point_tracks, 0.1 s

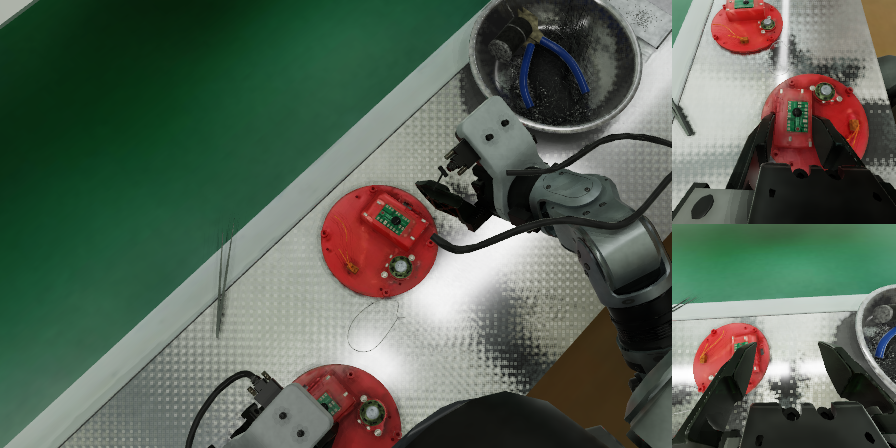R 118 -61 722, -53 -31 79, 74 -62 26, 69. L -21 184 681, 51 -26 82, 71 67 -22, 39. Camera 729, 0 -32 -95
0: (539.4, 196.9, 0.627)
1: (419.9, 191.2, 0.710)
2: (480.1, 139.2, 0.733)
10: (237.6, 483.3, 0.583)
11: (336.2, 436.1, 0.675)
12: (293.7, 391.4, 0.688)

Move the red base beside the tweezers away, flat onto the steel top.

0: (528.7, 205.8, 0.627)
1: (411.1, 202.0, 0.711)
2: (469.5, 148.8, 0.734)
10: (242.2, 486.5, 0.593)
11: (325.3, 425.5, 0.689)
12: (311.1, 410.7, 0.693)
